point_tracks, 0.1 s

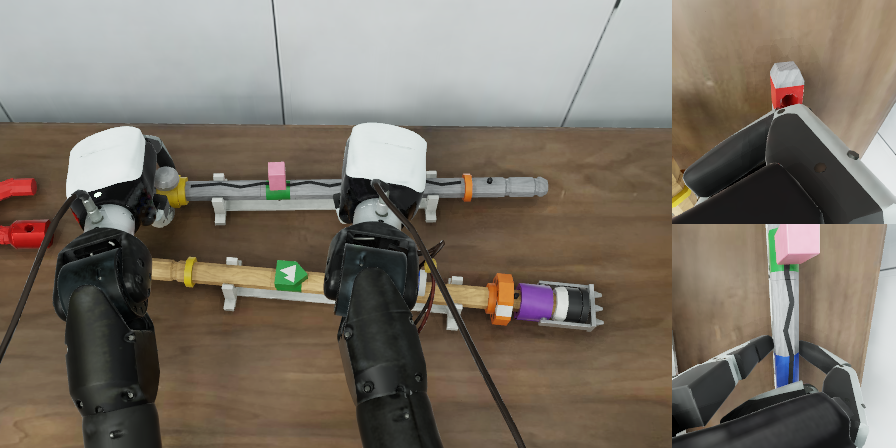R 11 -38 937, -15 31 94, 2 -95 32, 22, tips -1 136 179, -6 175 176, -16 123 109, -30 128 112, -51 130 118. L -194 -38 931, 37 30 88, -2 -95 32, 35, tips 48 133 169, 45 187 164, 39 129 100, 54 130 101, 76 130 103. Camera 844, 0 -46 -89
0: (363.5, 151.2, 0.824)
1: (345.0, 208.3, 0.930)
2: (345.4, 175.2, 0.943)
3: (-0.001, 0.136, 0.179)
4: (-0.006, 0.175, 0.176)
5: (-0.016, 0.123, 0.109)
6: (-0.030, 0.128, 0.112)
7: (-0.051, 0.130, 0.118)
10: (105.8, 153.4, 0.825)
11: (170.9, 169.9, 0.940)
12: (168.4, 214.2, 0.922)
13: (0.048, 0.133, 0.169)
14: (0.045, 0.187, 0.164)
15: (0.039, 0.129, 0.100)
16: (0.054, 0.130, 0.101)
17: (0.076, 0.130, 0.103)

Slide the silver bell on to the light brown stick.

0: (361.0, 155.0, 0.821)
1: (343.1, 202.8, 0.930)
2: (343.7, 186.8, 0.937)
5: (-0.016, 0.124, 0.109)
10: (105.7, 150.7, 0.826)
11: (170.5, 182.4, 0.935)
12: (169.0, 198.3, 0.928)
13: (0.049, 0.133, 0.169)
